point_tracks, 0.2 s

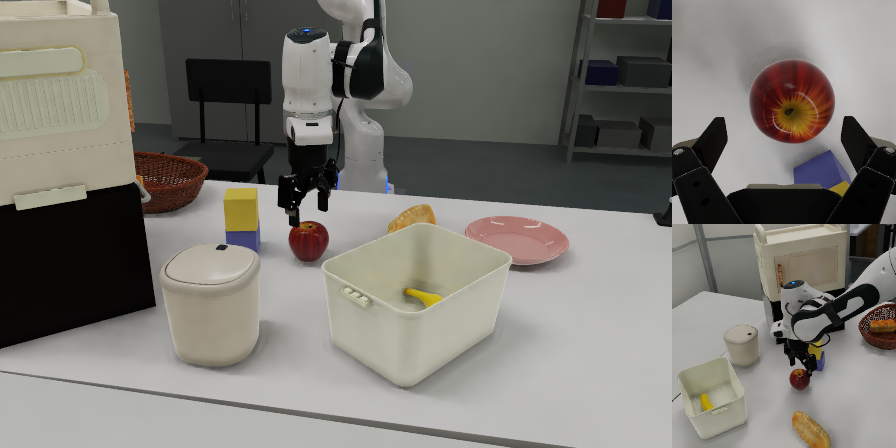R -52 -10 1148, 0 91 41, -58 34 -74, 88. Camera 542, 0 -91 -41
0: (307.8, 159.4, 1.098)
1: (325.5, 209.9, 1.188)
2: (291.2, 228.5, 1.107)

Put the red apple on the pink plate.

0: (307.2, 180.0, 1.109)
1: (324.7, 229.0, 1.198)
2: (290.6, 248.3, 1.117)
